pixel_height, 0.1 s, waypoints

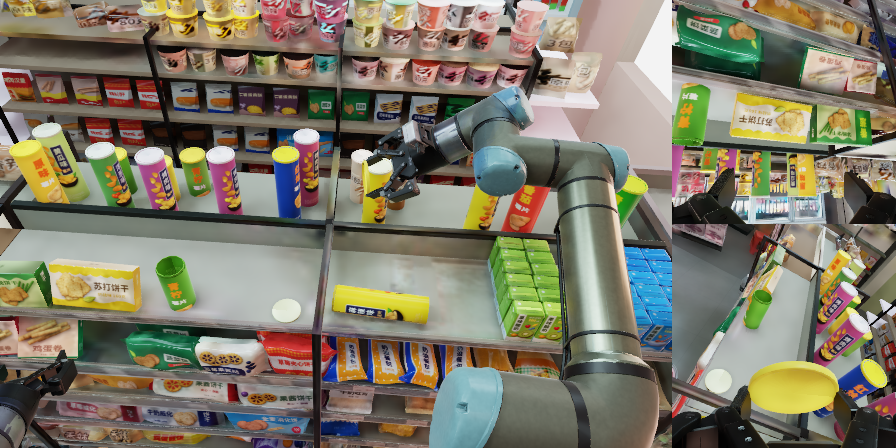R 86 585 748, -74 65 19, -13 -41 90, 70. L -496 735 411, -27 46 85, -95 -1 -30, 88. Camera 939, 2 69 72, 100 -3 0

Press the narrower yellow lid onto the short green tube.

R331197290524471474480 L035362203500500500500
